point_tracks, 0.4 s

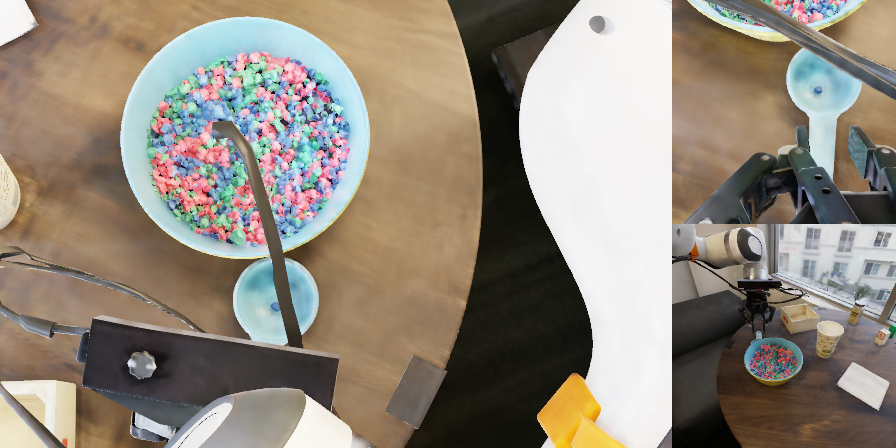R -53 103 761, 9 -32 94, 99 16 -4, 35. Camera 816, 0 -19 -98
0: (227.2, 464.3, 0.648)
1: (220.1, 366.1, 0.762)
2: (298.4, 379.1, 0.760)

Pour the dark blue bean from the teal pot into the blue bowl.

0: (232.7, 454.9, 0.669)
1: (224.6, 361.2, 0.783)
2: (300.6, 374.3, 0.781)
